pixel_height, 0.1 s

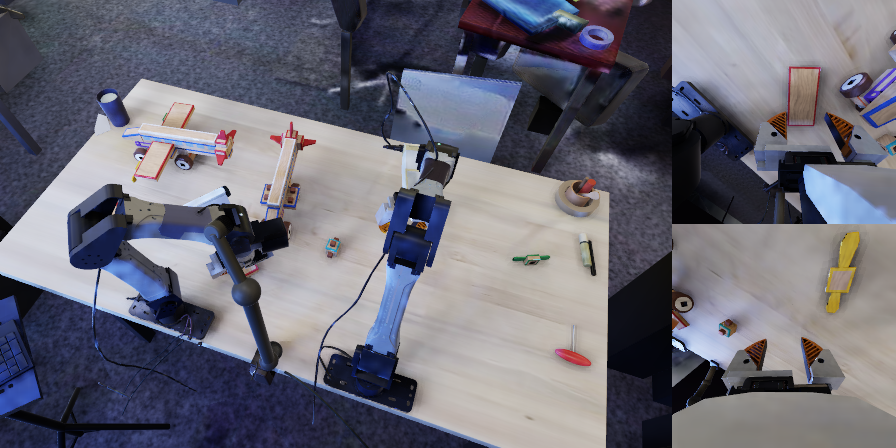R 166 986 606, -30 95 -7, 94 31 17, 71. L -230 997 515, -16 94 29, 86 -1 51, 82. Camera 1037, 0 85 53, 100 0 0

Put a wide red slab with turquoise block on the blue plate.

R399230051500500500501 L242262043500500501501
